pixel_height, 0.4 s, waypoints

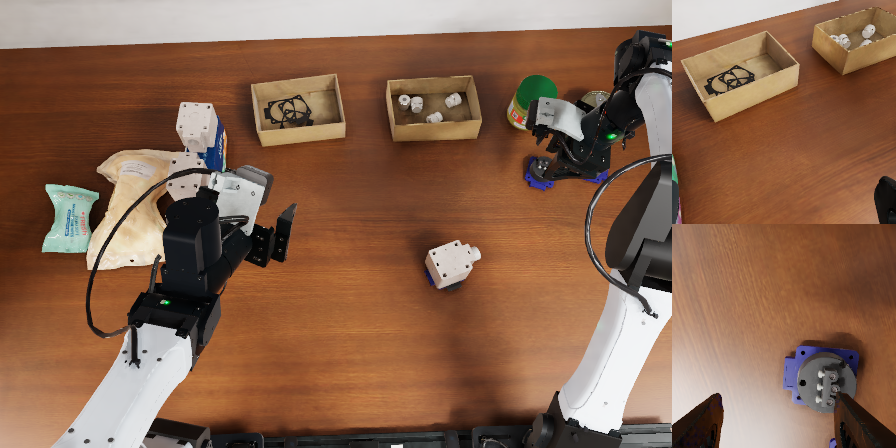R 341 810 424, -33 94 -1, 26 11 96, 52. L -112 726 322, 34 49 80, 92 0 -39, 89. Camera 900, -1 93 36, 100 1 0

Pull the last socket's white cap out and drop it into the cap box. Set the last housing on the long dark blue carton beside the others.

R546167122503478505499 L302210176502518498501
